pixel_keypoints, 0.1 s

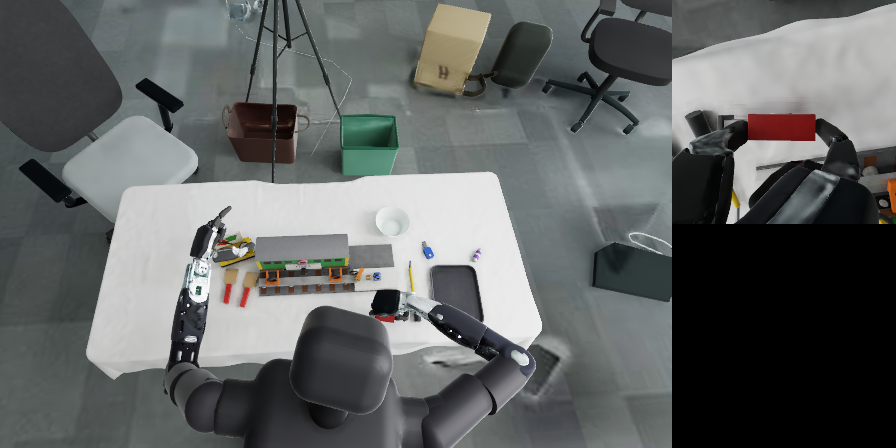R 143 275 1130, -1 40 92, -99 -13 5, 55, tips 17 4 126, 21 86 147, 6 39 86, -11 34 83, -29 33 81. L -270 2 1064, 71 -51 49, -50 -85 -16, 97, tips -35 -22 121, -43 99 140, -11 34 85, 6 36 82, 22 39 80. Camera 1197, 2 -46 -89

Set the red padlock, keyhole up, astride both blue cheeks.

R554613509552637501543635499i500500500 Lr500500500
